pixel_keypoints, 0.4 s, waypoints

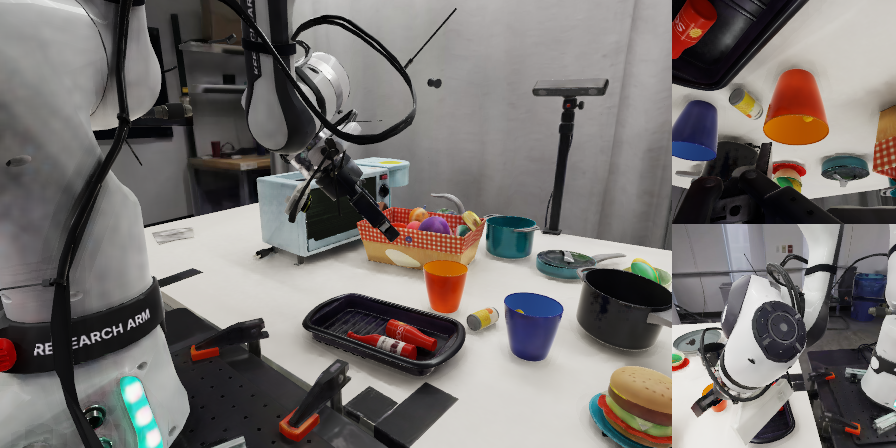R 101 15 736, 69 70 20, -5 -23 97, 88. Camera 360, -4 -96 -27

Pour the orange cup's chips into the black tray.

R524472522575552513568524510
